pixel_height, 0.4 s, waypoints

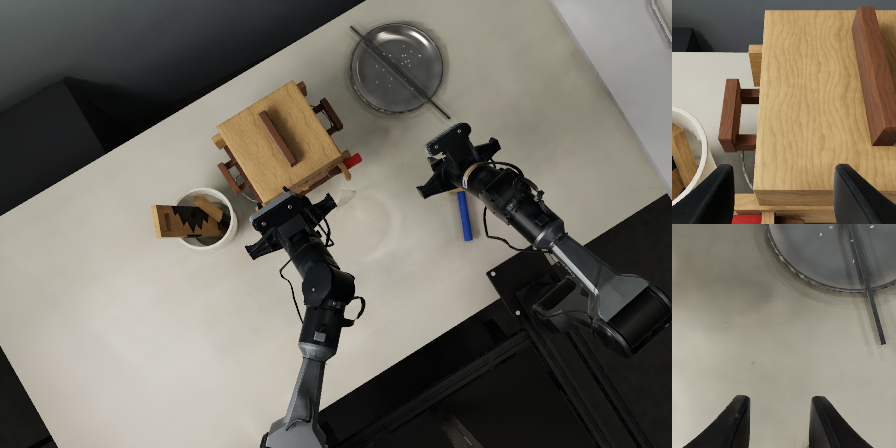R 200 1157 238, -29 85 44, 83 1 55, 26. L -98 1080 144, -43 63 65, 84 1 54, 45. Camera 1331, 0 100 10, 100 0 0

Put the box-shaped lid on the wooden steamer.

done
